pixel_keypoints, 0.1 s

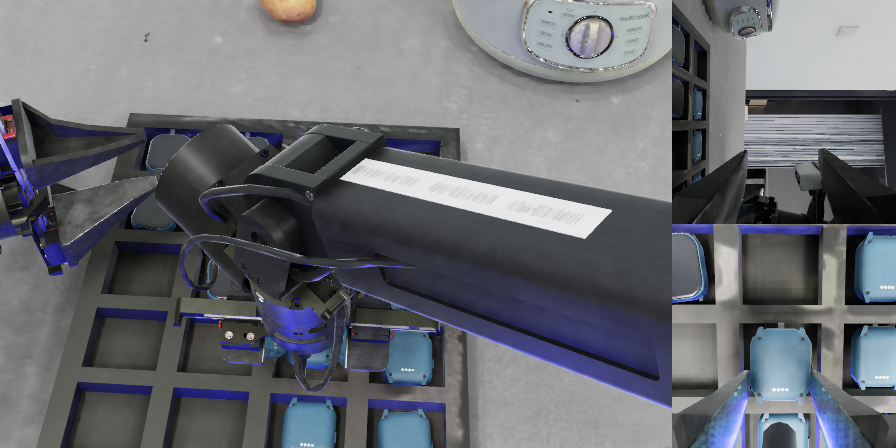R -18 90 633, 1 37 93, 100 6 -4, 38. L -143 -41 610, 95 -27 18, -1 -60 -80, 48. Camera 625, 0 -60 -80

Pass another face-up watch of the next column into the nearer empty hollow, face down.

R467615505444682504506689504 L135480500288360497310462503
